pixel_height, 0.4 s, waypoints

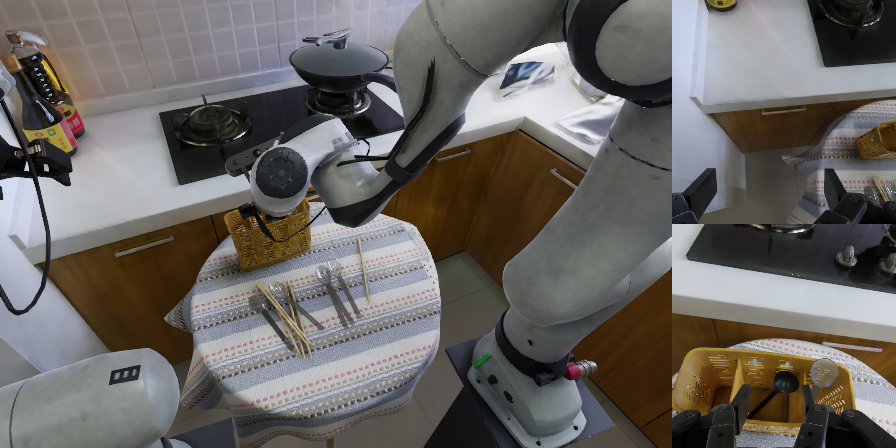R -146 589 615, -20 75 63, 87 -16 46, 46. L -452 379 431, -13 86 49, 95 -4 31, 87. Camera 791, 0 73 68, 100 0 0

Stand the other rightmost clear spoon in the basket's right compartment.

R299218192483504498501
